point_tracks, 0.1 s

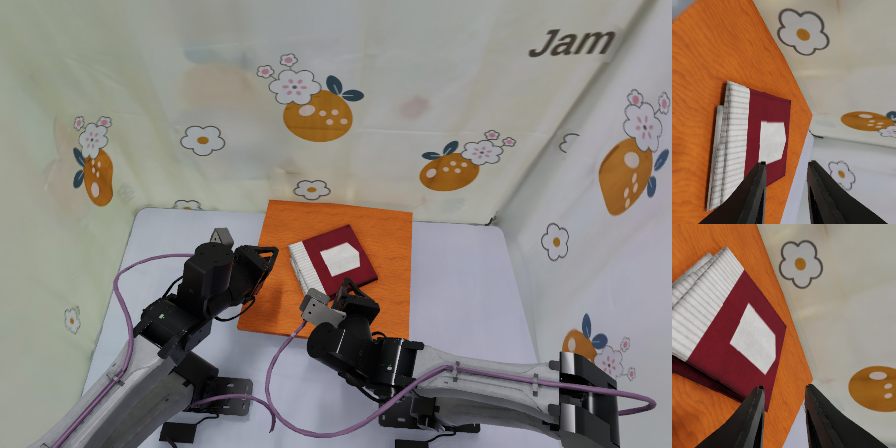R 18 126 791, -13 -60 79, 40 -76 -52, 24. L -129 64 791, 47 -36 81, 46 -69 -57, 24. Camera 916, 2 -52 -85
0: (355.7, 339.7, 0.696)
1: (340.9, 296.4, 0.802)
2: (350.1, 281.1, 0.780)
10: (227.9, 286.5, 0.694)
11: (274.1, 249.5, 0.778)
12: (265.9, 263.9, 0.803)

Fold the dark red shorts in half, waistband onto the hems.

0: (363.6, 334.0, 0.682)
1: (348.2, 291.7, 0.790)
2: (356.7, 275.3, 0.766)
10: (219.3, 287.5, 0.677)
11: (268.6, 253.2, 0.765)
12: (259.3, 268.3, 0.788)
